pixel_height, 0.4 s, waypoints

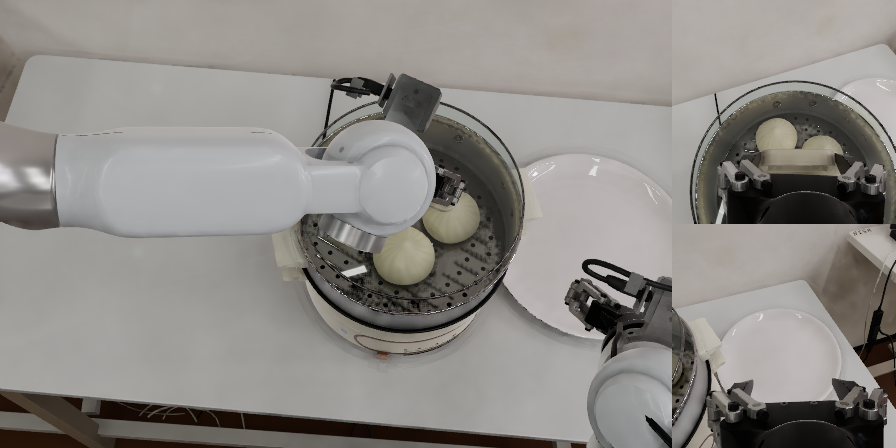R 336 828 313, 28 75 60, 91 0 -42, 89. L 94 786 457, 24 85 48, 89 0 -45, 86. Camera 1089, 0 90 44, 100 0 0

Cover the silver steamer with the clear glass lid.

R624297260500500500501 L412184278499500501458
